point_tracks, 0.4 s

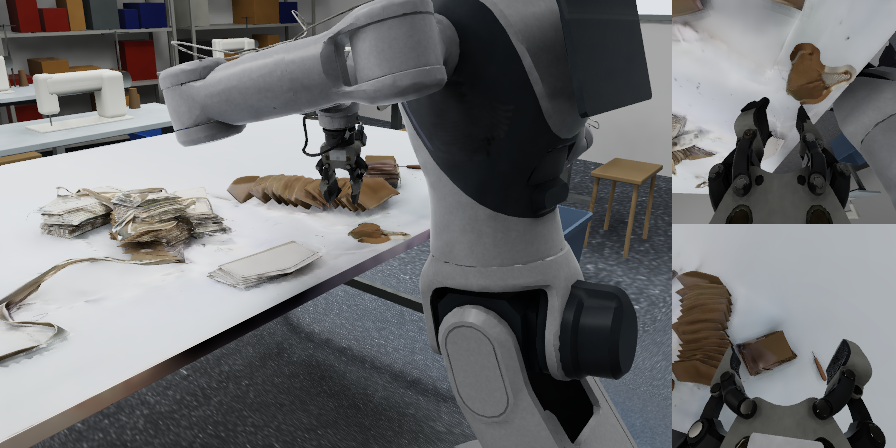R 129 -305 1534, -70 44 56, 44 -34 83, 121. L 17 -52 1191, 7 91 42, 95 7 -30, 33. Camera 451, 0 -93 -35
0: (423.2, 78.0, 1.468)
1: (375.9, 110.1, 1.476)
2: (396.2, 100.4, 1.593)
10: (340.8, 139.6, 1.141)
11: (357.6, 198.6, 1.183)
12: (331.9, 197.1, 1.199)

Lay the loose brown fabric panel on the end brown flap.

10: (348.6, 148.6, 1.160)
11: (365.1, 207.4, 1.195)
12: (340.6, 206.1, 1.213)
